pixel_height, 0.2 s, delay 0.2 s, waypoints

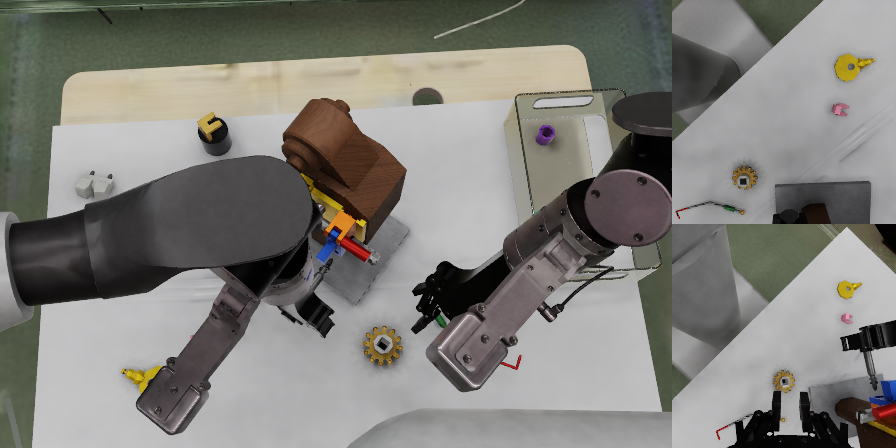R 93 689 127, -49 84 -26, -69 -18 70, 17. L -44 747 162, 2 100 0, -81 2 59, 17. Camera 964, 0 95 32, 100 0 0

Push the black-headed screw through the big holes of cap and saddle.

R434331275499500501499 L297300217501500500483
